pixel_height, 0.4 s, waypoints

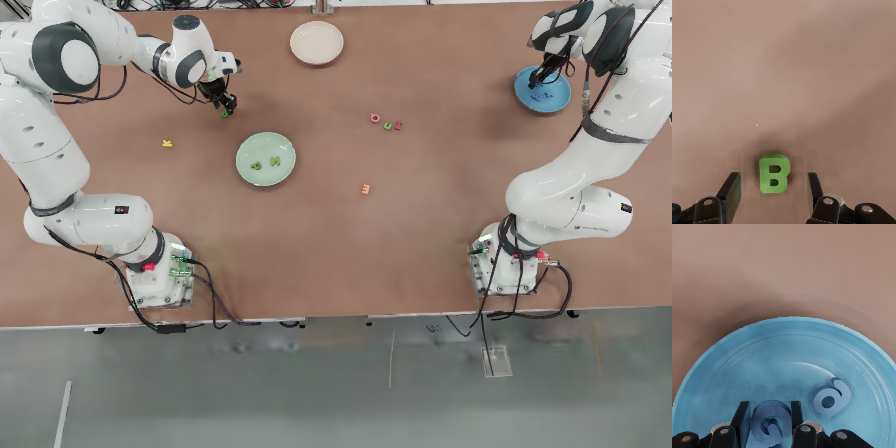R 713 1080 880, 0 100 0, 83 0 55, 30. L -387 1090 778, 0 100 -1, 88 0 -47, 48. Camera 1122, 0 95 31, 100 0 0

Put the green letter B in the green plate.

R534086024499499500470 L226111017501500500499
